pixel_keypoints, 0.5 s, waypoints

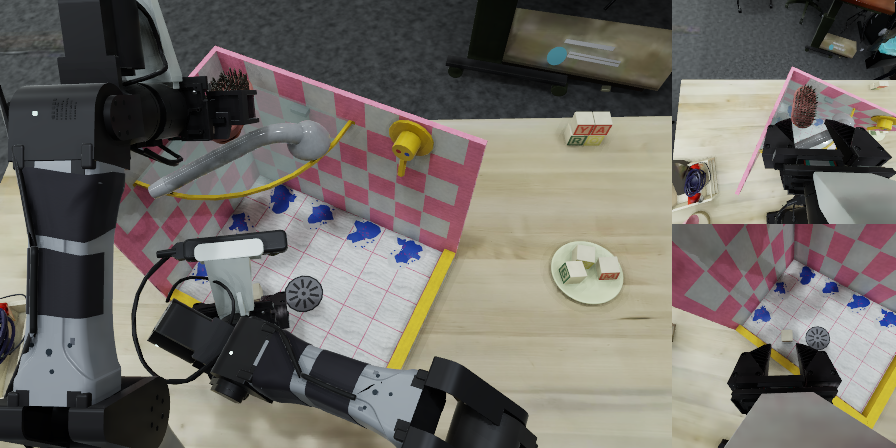R -144 118 820, -10 -24 97, 99 -13 7, 53. L -160 -147 664, 22 -25 94, 98 1 -22, 73. Camera 843, -7 -49 -87

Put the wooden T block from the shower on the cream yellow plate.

R394655577393605573438607558 L324334499407325500343329499
